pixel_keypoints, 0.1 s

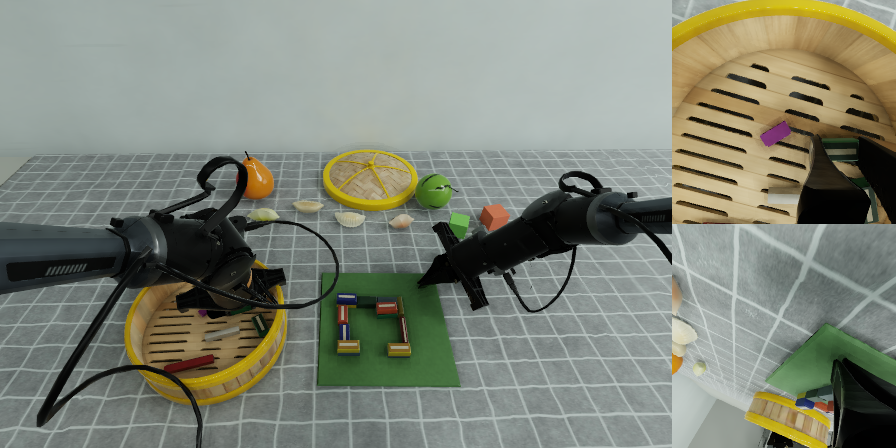R 151 99 611, -61 52 61, 31 85 -42, 0. L -150 123 563, -11 47 88, 94 -23 24, 31. Camera 507, 0 -73 -68

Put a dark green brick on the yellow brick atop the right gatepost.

L393559451421597459391610461
